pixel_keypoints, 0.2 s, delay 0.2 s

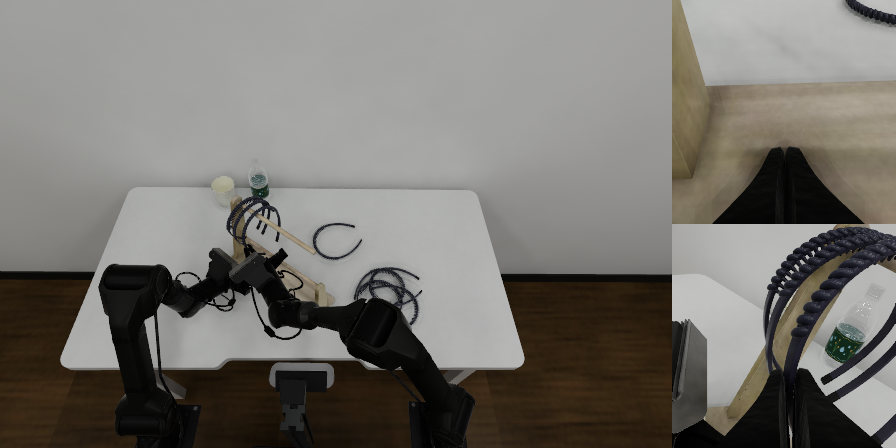R -222 71 950, -51 -60 62, 80 -59 8, 5. L -260 125 1077, 52 -32 79, 80 50 -33, 0. Camera 982, 2 -57 -82

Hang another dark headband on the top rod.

R433589500407549499423533501 L379594502414571504409566504
